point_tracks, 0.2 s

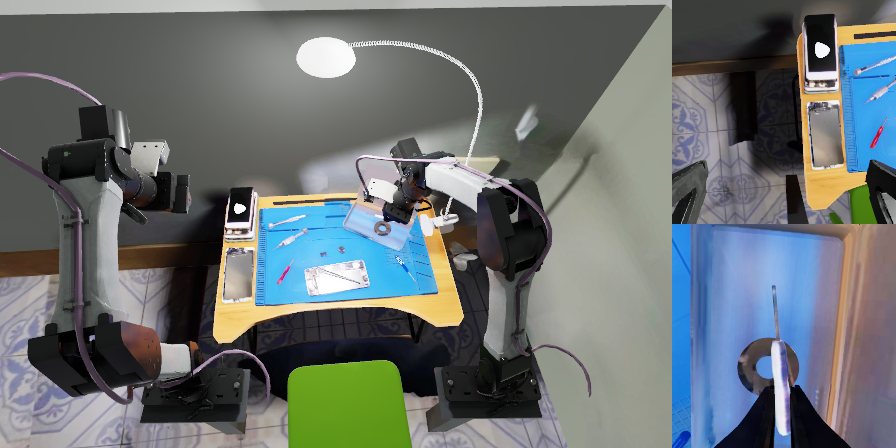R 136 -20 1023, -29 41 87, 35 -80 49, 8. L -330 -44 742, -1 13 99, 100 -1 1, 90. Camera 891, 3 -56 -83
0: (408.7, 194.6, 0.919)
1: (386.6, 220.6, 1.016)
2: (389.6, 212.2, 1.030)
10: (129.9, 186.5, 0.623)
11: (191.2, 200.4, 0.743)
12: (133.1, 200.8, 0.742)

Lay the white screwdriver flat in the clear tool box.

0: (419.9, 190.6, 0.905)
1: (397.3, 215.9, 1.005)
2: (401.0, 209.5, 1.016)
